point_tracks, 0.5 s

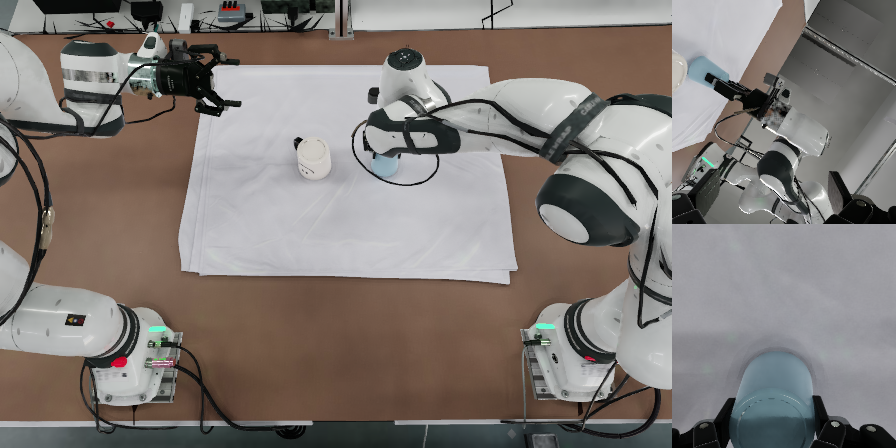R 140 -192 1113, 1 38 92, 100 0 -2, 65. L -212 -311 893, 99 7 8, 10 -78 -62, 89. Camera 1035, -1 -36 -93
0: (391.3, 129.0, 1.002)
1: (371.0, 154.9, 1.114)
2: (401.8, 154.9, 1.113)
10: (185.8, 79.1, 0.884)
11: (239.7, 59.1, 0.859)
12: (241.9, 107.8, 0.927)

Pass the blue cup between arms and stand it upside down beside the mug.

0: (383.6, 132.2, 1.011)
1: (371.4, 156.7, 1.123)
2: (387.4, 156.6, 1.122)
10: (185.9, 79.1, 0.884)
11: (239.7, 59.1, 0.859)
12: (242.0, 107.8, 0.927)
